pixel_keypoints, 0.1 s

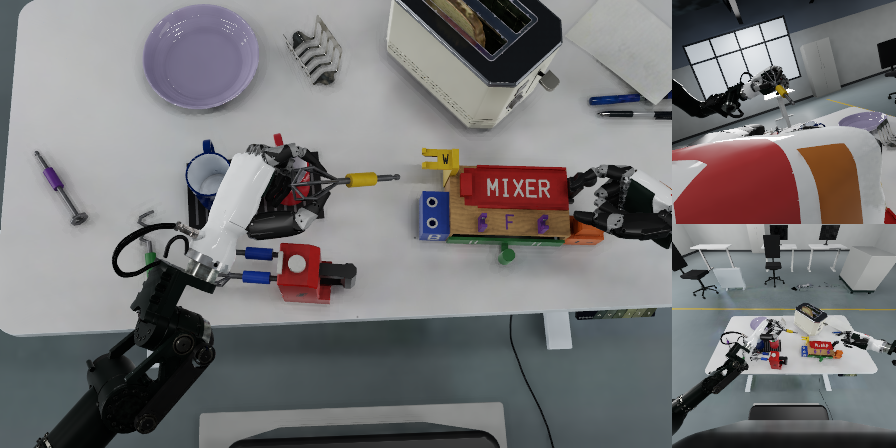R 298 -30 847, -98 -17 -11, 8 -84 54, 34, tips -51 105 196, -57 159 213, -55 106 159, -75 108 152, -96 111 146. L -13 -49 809, 99 -15 -7, -15 -99 0, 18, tips 35 116 188, 39 168 196, 42 129 142, 58 138 132, 77 146 123. Camera 1075, 0 -26 -97

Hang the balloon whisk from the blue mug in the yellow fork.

R798487509717493494708436501t500501500i500499500 L409470514502432500505457499t500500500i500500500
